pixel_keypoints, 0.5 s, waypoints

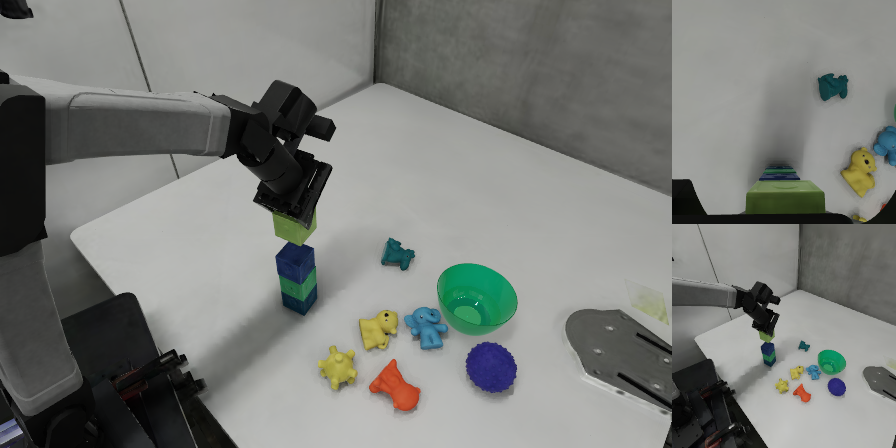R -72 -8 702, 26 28 92, 87 34 -35, 47. Camera 718, 0 -73 -69

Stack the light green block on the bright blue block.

R430477521453505507463511530
